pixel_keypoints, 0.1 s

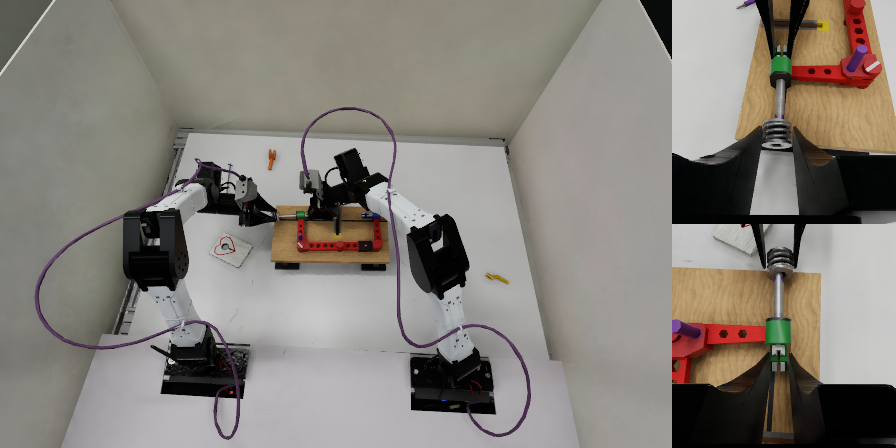R -72 -29 1015, -87 27 42, -4 -88 48, 16. L -177 -28 1010, 96 6 26, 6 89 -46, 28. Camera 984, 0 -47 -88

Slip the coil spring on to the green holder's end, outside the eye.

R512466500474490503474479497 L396479500440492503440476497
